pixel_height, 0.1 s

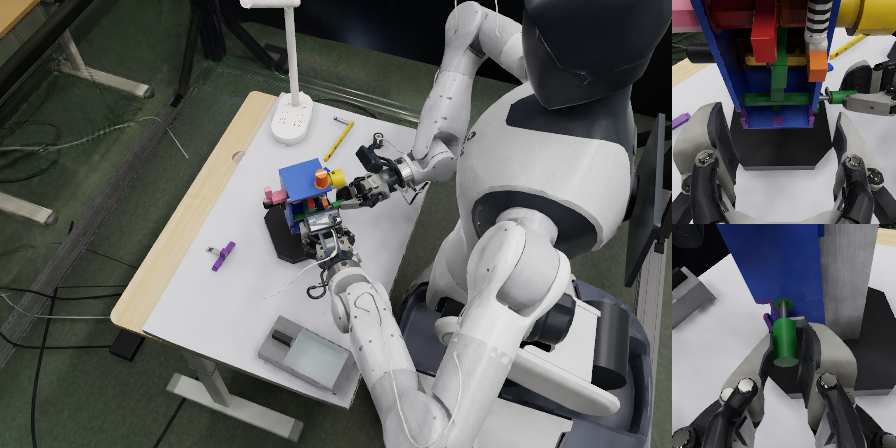R 13 1123 779, -90 18 -39, -35 22 91, 17. L -34 1064 684, -34 21 92, 94 -1 35, 74. Camera 1244, 0 84 54, 100 0 0

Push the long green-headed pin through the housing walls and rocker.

R341203121500500500487 L318229173500498501506
